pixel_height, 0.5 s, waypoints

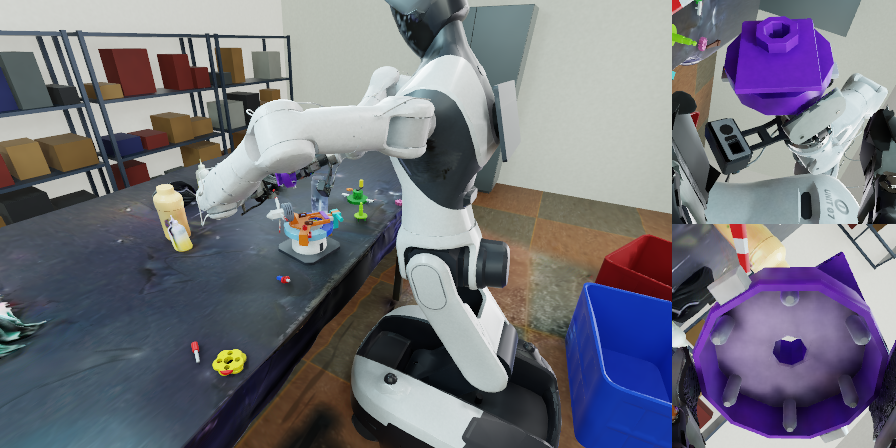R -165 398 1102, -90 41 -13, -20 -66 -72, 101. L -214 384 1022, 34 15 93, -20 -95 23, 88. Camera 684, 0 47 88, 100 0 0

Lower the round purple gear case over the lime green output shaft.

R286174289501500502459 L269179300500500500501
